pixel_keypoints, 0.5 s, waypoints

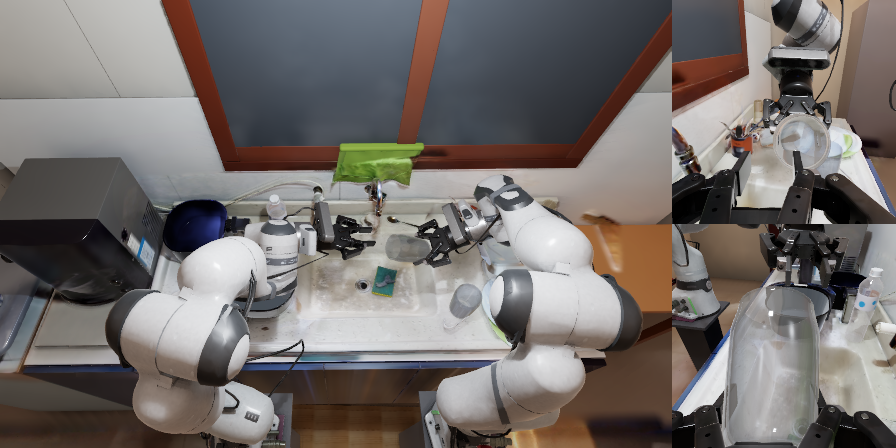R 231 85 1164, -86 38 34, -16 -84 51, 70. L 97 37 1116, 96 0 27, 16 82 -55, 43. Camera 1277, 0 -54 -84

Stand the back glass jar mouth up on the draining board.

R616518511580549515575528498 L498518509539530511535505505
